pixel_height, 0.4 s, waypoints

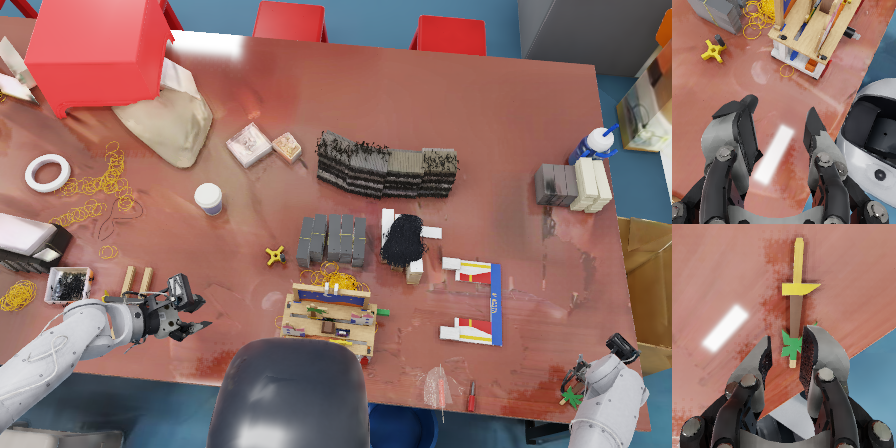R 637 1333 221, 20 96 19, 64 2 -77, 23. L -282 1145 332, 74 61 30, 38 0 -92, 36. Camera 1396, 1 90 44, 100 -1 0

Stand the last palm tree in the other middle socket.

R588383055498504501498 L203315251500500500501
